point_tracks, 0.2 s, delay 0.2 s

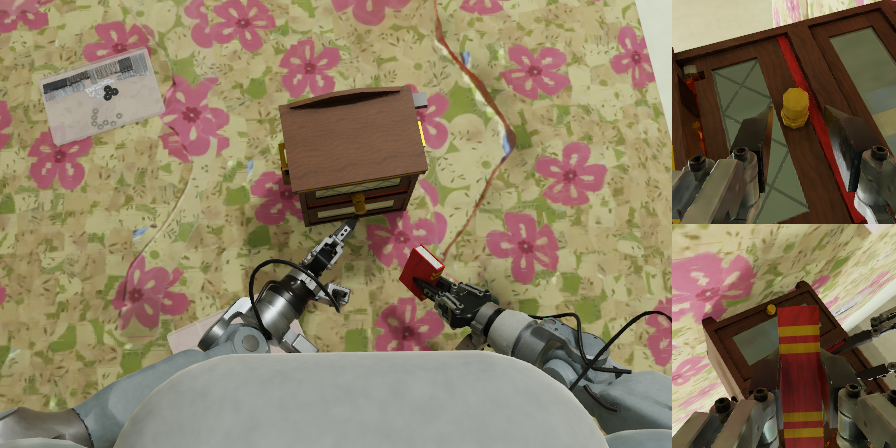R 147 94 1078, -67 -42 61, -74 30 -60, 21. L 25 -2 1077, 59 -69 42, -30 30 90, 33. Camera 1200, 0 -26 -97
0: (479.2, 314.6, 1.005)
1: (429.9, 274.9, 1.091)
2: (414.2, 283.3, 1.066)
10: (308.3, 273.6, 1.026)
11: (346.0, 227.3, 1.101)
12: (356.1, 217.9, 1.053)

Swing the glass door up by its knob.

0: (479.1, 314.5, 1.005)
1: (425.9, 277.0, 1.084)
2: (418.2, 281.1, 1.072)
10: (313.6, 265.6, 1.032)
11: (351.0, 220.2, 1.107)
12: (360.9, 210.5, 1.060)
